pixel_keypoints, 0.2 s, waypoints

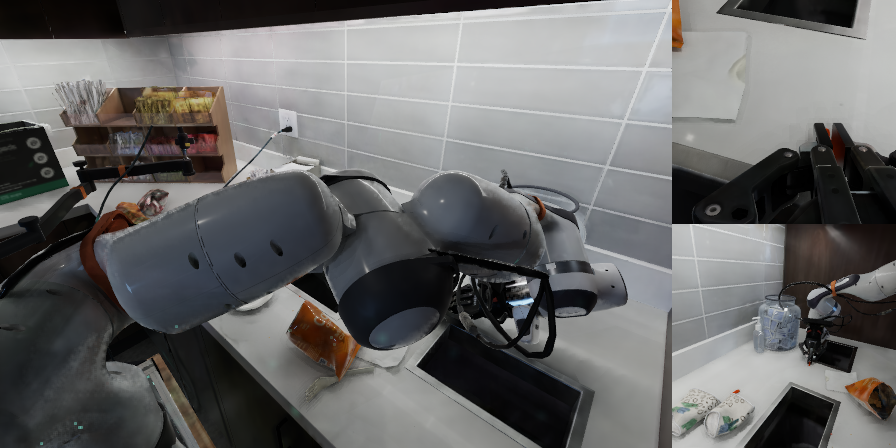R 232 201 775, -75 29 60, 45 -44 78, 9. Camera 569, -2 -88 -48

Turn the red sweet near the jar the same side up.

R641595482593624491594615482
